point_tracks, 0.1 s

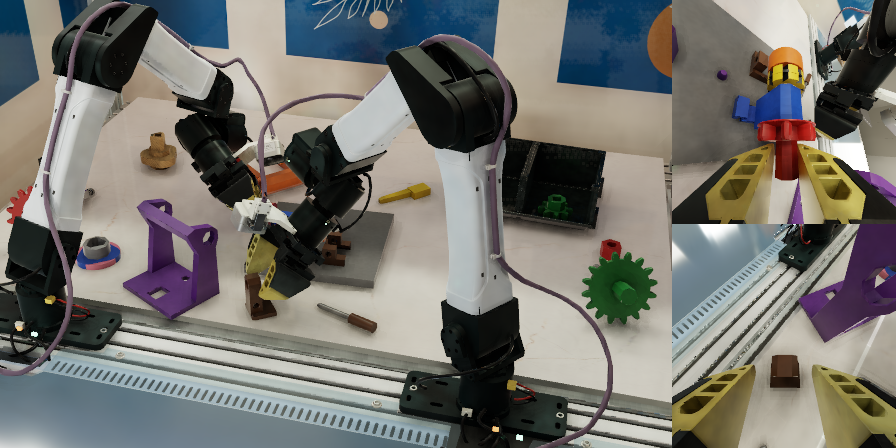R -106 79 1219, -66 74 15, -36 -48 80, 56. L -122 -12 1338, 58 77 -27, -15 -22 -96, 20. Camera 756, 0 -85 -52
0: (316.3, 217.2, 1.202)
1: (268.5, 295.4, 1.189)
2: (252.8, 266.7, 1.250)
10: (213.9, 157.9, 1.370)
11: (253.3, 213.0, 1.319)
12: (259.4, 219.1, 1.357)

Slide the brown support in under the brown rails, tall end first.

0: (316.2, 217.5, 1.202)
1: (268.4, 295.6, 1.189)
2: (252.8, 267.1, 1.249)
10: (213.9, 157.9, 1.370)
11: (254.9, 214.6, 1.328)
12: (257.9, 217.6, 1.347)
